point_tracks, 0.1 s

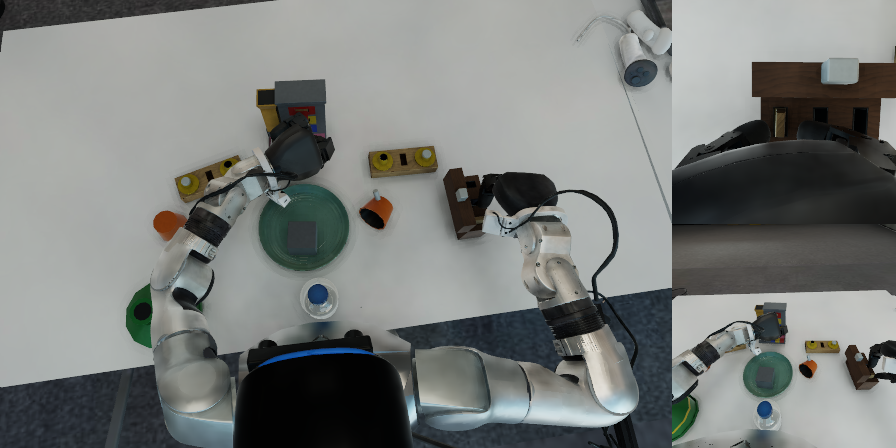R 267 -19 664, -26 32 91, -15 -95 29, 20, tips -22 68 121, -22 102 122, -53 48 55. L -63 -157 704, -4 -43 90, 100 -6 1, 25, tips 24 64 121, 28 106 118, 58 47 55. Camera 725, 0 -29 -96
0: (538.6, 185.2, 0.554)
1: (490.7, 223.8, 0.658)
2: (484.8, 202.7, 0.670)
3: (-0.022, 0.068, 0.121)
4: (-0.022, 0.102, 0.122)
5: (-0.053, 0.048, 0.055)
10: (298.9, 158.1, 0.596)
11: (314.4, 139.5, 0.705)
12: (290.2, 141.0, 0.704)
13: (0.024, 0.064, 0.121)
14: (0.028, 0.106, 0.118)
15: (0.058, 0.047, 0.055)

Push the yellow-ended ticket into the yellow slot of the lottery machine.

0: (538.8, 185.1, 0.554)
1: (490.6, 222.9, 0.659)
2: (485.2, 203.3, 0.669)
3: (-0.022, 0.067, 0.121)
4: (-0.022, 0.102, 0.121)
10: (299.8, 168.7, 0.595)
11: (316.9, 148.4, 0.703)
12: (289.1, 150.1, 0.703)
14: (0.028, 0.105, 0.118)
